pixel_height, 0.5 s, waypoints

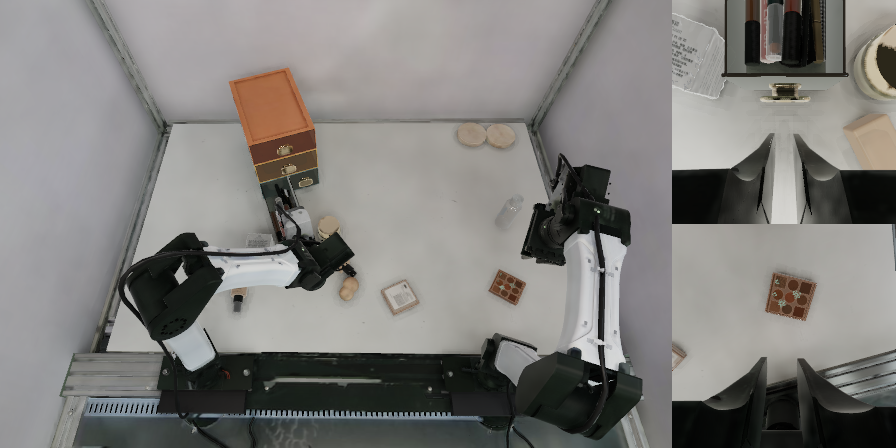R 389 744 369, 14 91 40, 94 0 -34, 23. L -99 892 434, -26 64 72, 94 2 33, 13. Camera 940, -1 86 51, 100 1 0

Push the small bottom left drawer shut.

R533254196500500500499 L299236052513501498499
